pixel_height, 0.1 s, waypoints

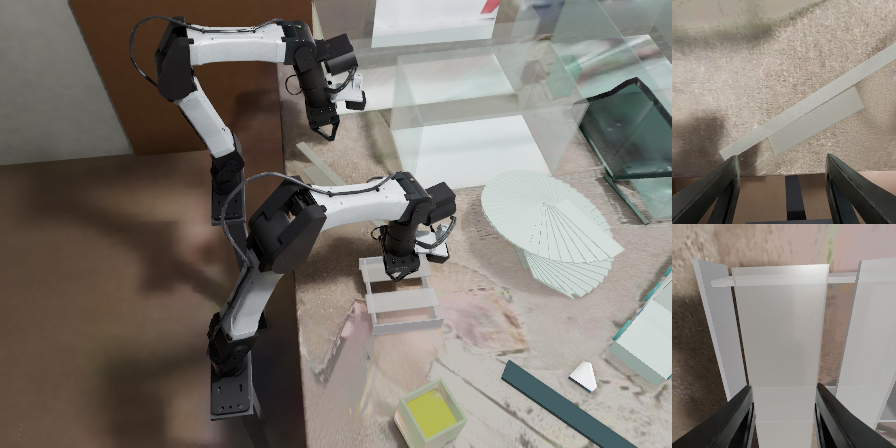R 124 1010 606, -1 100 0, 12 0 -99, 42. L -16 922 935, 24 97 2, 11 -1 -99, 60. Camera 1082, 0 81 58, 100 0 0

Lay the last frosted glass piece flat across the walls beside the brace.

R398268076500499498494 L329127160500499500499
